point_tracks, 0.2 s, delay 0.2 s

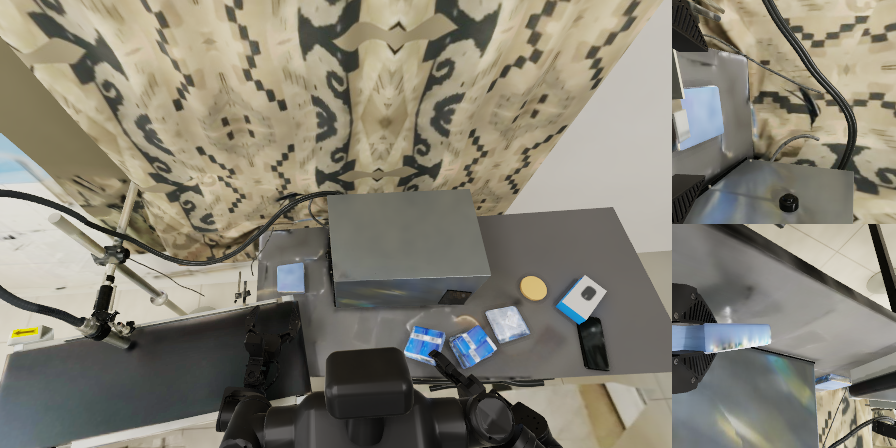R 307 415 1143, -52 -41 75, -27 -75 -60, 21. L -189 258 1181, 10 -70 71, 100 7 -7, 108. Camera 1298, -2 -49 -87
0: (464.3, 385.2, 1.053)
1: (435.0, 360.3, 1.155)
2: (433.4, 353.2, 1.130)
10: (268.9, 338.3, 1.096)
11: (297.0, 305.7, 1.177)
12: (258.0, 302.3, 1.185)

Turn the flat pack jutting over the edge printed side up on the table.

0: (464.6, 377.9, 1.082)
1: (433.8, 354.5, 1.178)
2: (432.5, 349.8, 1.158)
